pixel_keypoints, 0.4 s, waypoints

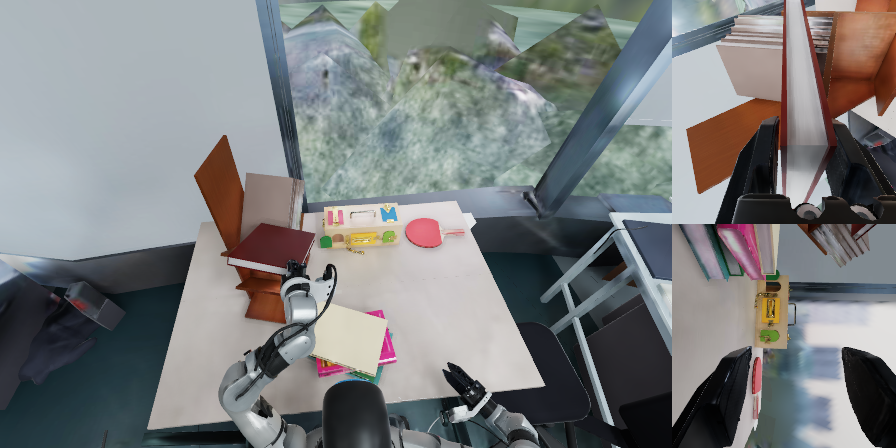R 308 399 839, -63 -57 52, -4 -65 -76, 58. L -103 104 724, -24 -37 90, -16 92 34, 24. Camera 1044, -3 -65 -76

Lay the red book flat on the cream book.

R650774500608723504615709496 L466613476460572474460560485
